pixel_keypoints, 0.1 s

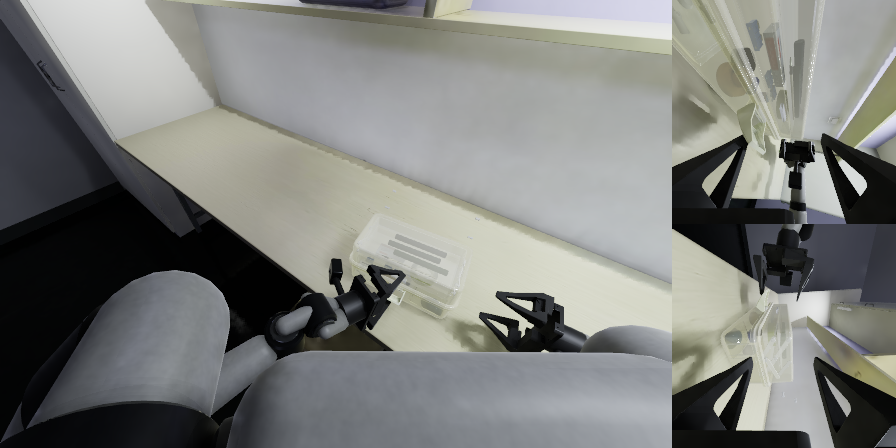R 310 165 502, -83 -39 39, 3 -74 -67, 75. L 118 138 539, 84 -20 50, 19 -77 -61, 90. Base. Camera 583, 0 -71 -71

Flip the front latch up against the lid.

R728677500645643504669604496 L511621481568563478550615486 B500500500
